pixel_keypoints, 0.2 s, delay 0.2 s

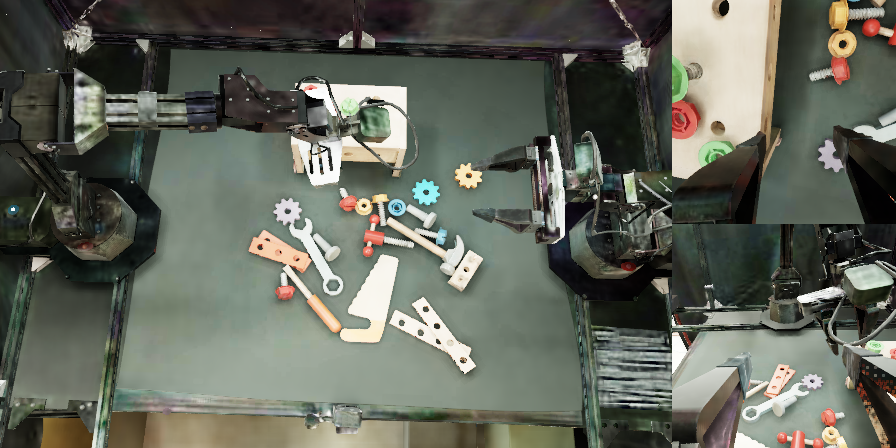R 203 -49 812, -100 -3 -2, 2 -96 29, 60. L -11 -118 974, 21 14 97, 12 98 -17, 44. Camera 1050, 1 -32 -95

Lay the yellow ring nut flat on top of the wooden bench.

R725452500643491499640408500 L509435565521482559522434556
